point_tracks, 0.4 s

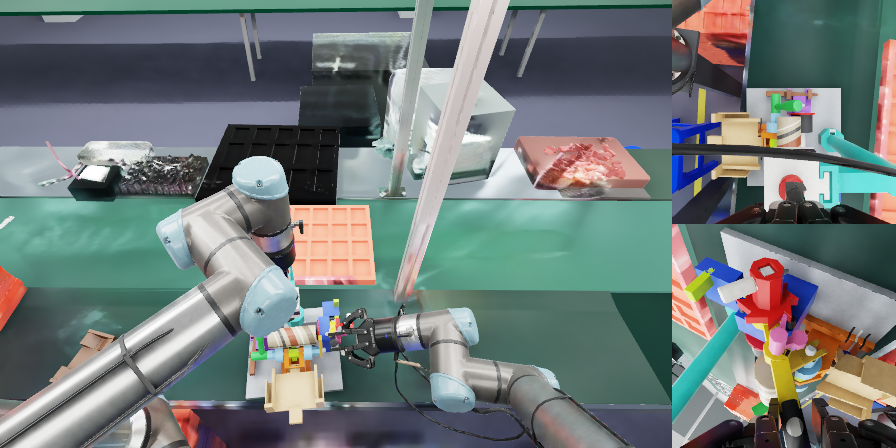R -2 282 863, -87 25 42, 14 95 -26, 30. L -110 140 749, 1 68 73, -9 -73 68, 1. Camera 974, 0 -68 -73
0: (381.5, 335.7, 0.812)
1: (333.8, 330.7, 0.869)
2: (336.8, 352.4, 0.856)
10: (275.8, 255.9, 0.661)
11: (283.2, 287.1, 0.756)
12: (283.1, 295.5, 0.742)

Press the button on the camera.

0: (382.1, 345.5, 0.816)
1: (333.5, 341.4, 0.868)
2: (338.4, 362.0, 0.862)
10: (275.8, 255.9, 0.661)
11: (283.3, 287.1, 0.756)
12: (283.2, 295.5, 0.742)
